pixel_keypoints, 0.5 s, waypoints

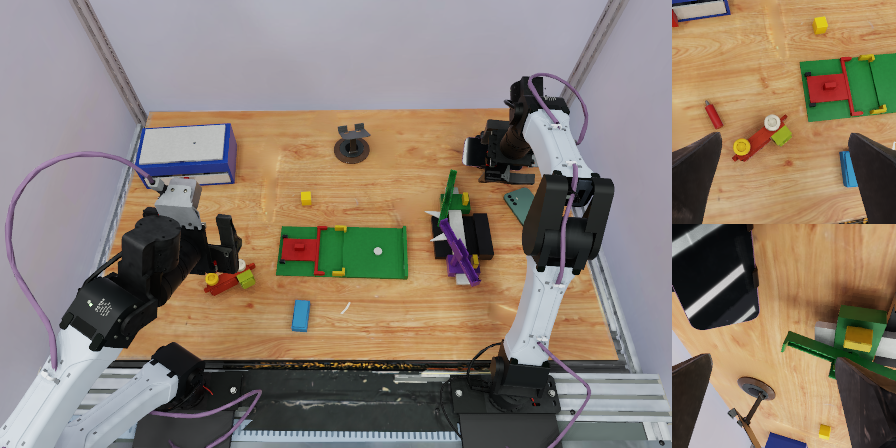R 342 -144 1062, 9 23 97, -13 97 -22, 90. L -217 25 813, 20 -50 84, 98 10 -17, 90. Camera 958, -2 -52 -85

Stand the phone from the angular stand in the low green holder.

R665374518666346499659422530 L344583500406526500348516500
